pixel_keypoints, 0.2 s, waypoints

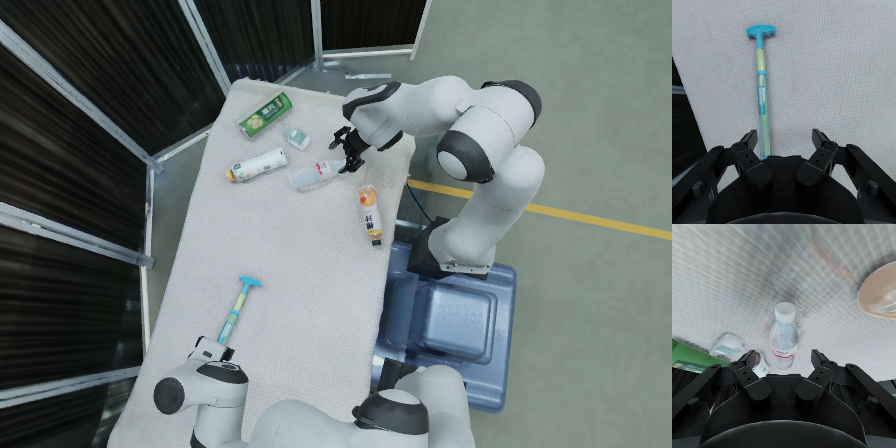R 1 -218 1308, -62 40 68, 34 91 -23, 85. L -317 386 1082, 3 15 99, 92 38 -9, 85. Camera 1304, 0 -24 -97

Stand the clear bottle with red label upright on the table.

R523375500496386499506422501 L372720500
